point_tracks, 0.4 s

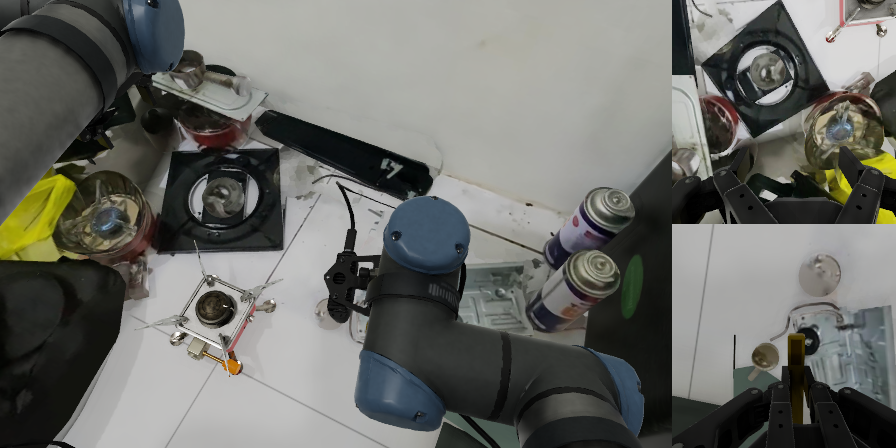R 88 157 702, 1 48 88, 17 -86 47, 16. L -301 -146 710, 2 49 87, -50 76 -41, 87. Camera 766, -1 -49 -87
0: (406.0, 304.1, 0.597)
1: (395.2, 344.2, 0.694)
2: (398.0, 320.4, 0.711)
10: (92.6, 60.3, 0.605)
11: (104.6, 150.0, 0.688)
12: (153.9, 100.3, 0.732)

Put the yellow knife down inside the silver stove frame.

0: (426.5, 259.9, 0.637)
1: (415.5, 298.9, 0.738)
2: (413.8, 286.6, 0.747)
10: (92.8, 60.3, 0.605)
11: (104.5, 150.1, 0.688)
12: (154.1, 100.3, 0.732)
